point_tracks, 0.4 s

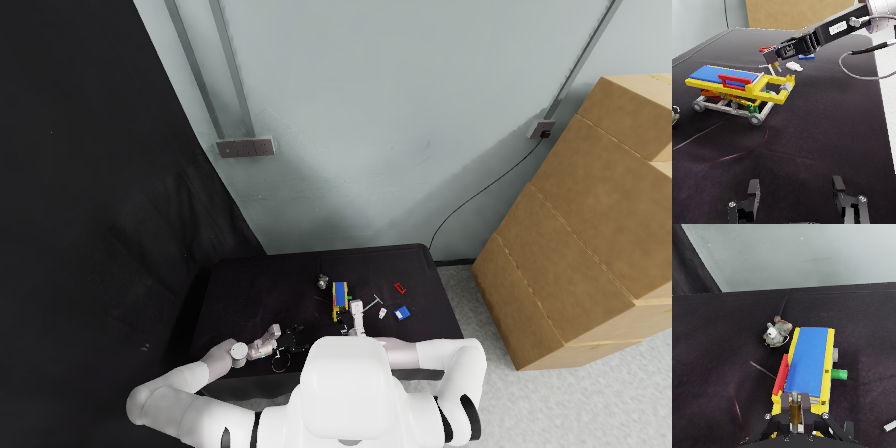R 29 364 1111, -31 -37 87, 95 -11 29, 11. L -139 473 1092, 87 -5 48, 39 67 -63, 70. Camera 1181, -3 -67 -74
0: (353.2, 330.2, 1.007)
1: (339.3, 310.4, 1.107)
2: (346.1, 309.0, 1.116)
10: (274.4, 345.3, 1.034)
11: (306.2, 347.7, 1.064)
12: (299.5, 327.4, 1.120)

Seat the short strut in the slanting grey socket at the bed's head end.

0: (352.2, 332.7, 1.006)
1: (339.7, 312.1, 1.108)
2: (344.2, 311.1, 1.114)
10: (274.4, 345.3, 1.034)
11: (306.2, 347.8, 1.063)
12: (299.4, 327.3, 1.120)
